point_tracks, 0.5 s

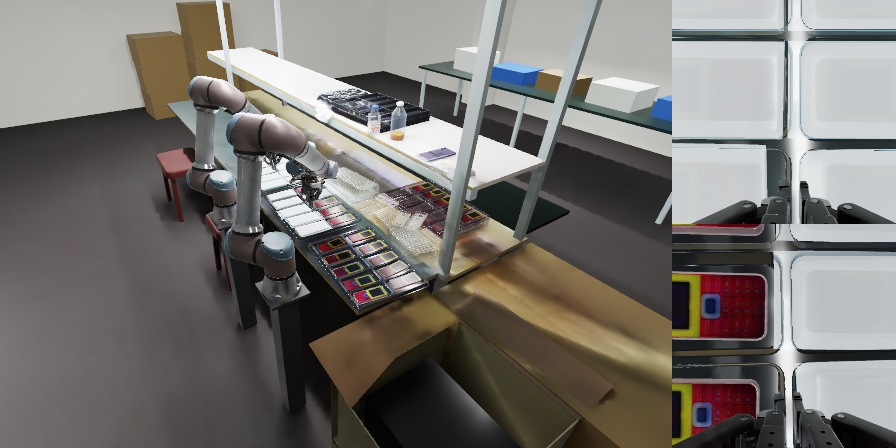R -128 -90 1917, 0 84 55, -88 26 -39, 9. L -375 -332 2327, 0 84 54, -87 27 -42, 9. Camera 1048, 0 -83 -55
0: (309.2, 184.1, 1.851)
1: (312.8, 205.0, 1.922)
2: (307.5, 206.4, 1.911)
10: (271.8, 149.7, 2.262)
11: (271.2, 169.1, 2.320)
12: (275.8, 168.1, 2.333)

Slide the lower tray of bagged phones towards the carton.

0: (328.4, 201.5, 1.699)
1: (330.7, 223.7, 1.769)
2: (326.7, 224.9, 1.761)
10: (282.3, 157.9, 2.118)
11: (282.3, 178.1, 2.180)
12: (285.6, 177.4, 2.188)
